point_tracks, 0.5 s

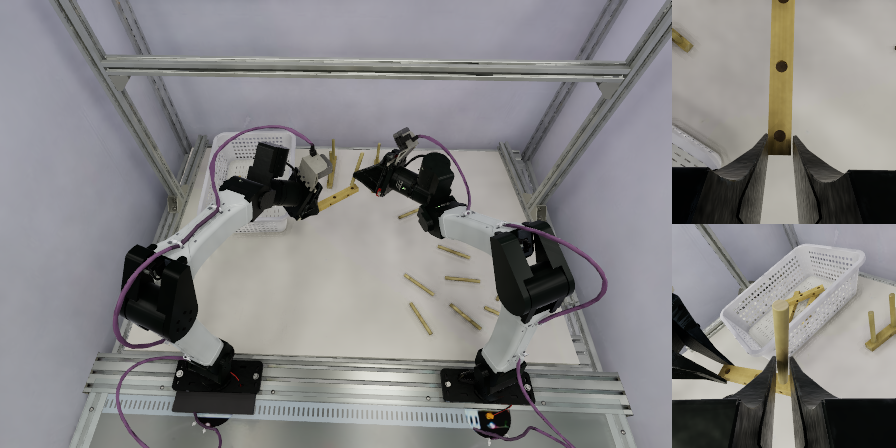R 56 -123 905, -81 -48 33, 53 -39 75, 8. L -53 -43 916, 66 -1 75, 55 69 -48, 18. Camera 928, -1 -56 -83
0: (401.9, 196.0, 0.866)
1: (356.2, 175.2, 0.895)
2: (361.8, 171.9, 0.916)
10: (276.4, 205.2, 0.826)
11: (318.4, 211.8, 0.907)
12: (310.5, 201.7, 0.925)

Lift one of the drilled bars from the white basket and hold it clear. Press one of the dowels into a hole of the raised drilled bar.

0: (398.8, 199.8, 0.873)
1: (355.2, 179.7, 0.914)
2: (359.6, 177.4, 0.929)
10: (276.4, 205.2, 0.826)
11: (316.6, 209.4, 0.912)
12: (312.3, 204.1, 0.921)
